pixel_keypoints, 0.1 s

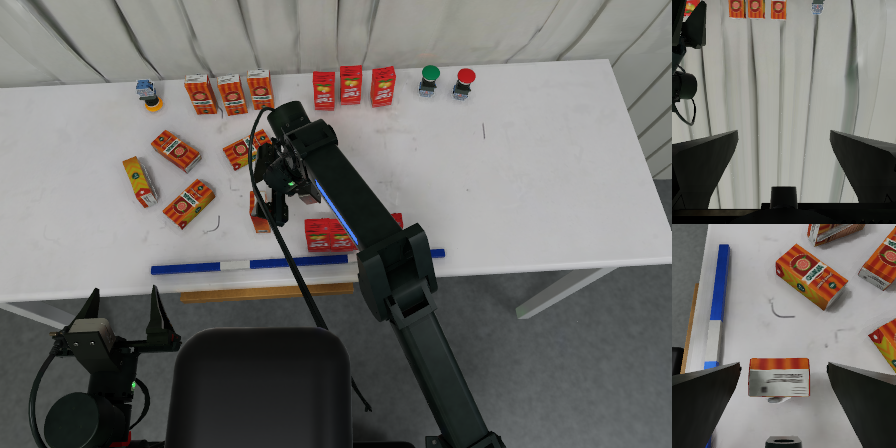R -153 -52 904, -60 34 73, -5 -92 39, 69. L -307 104 690, -4 -91 41, -100 6 2, 84. Camera 927, 0 -39 -92

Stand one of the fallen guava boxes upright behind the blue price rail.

R457411460425488466425419468 L279734500
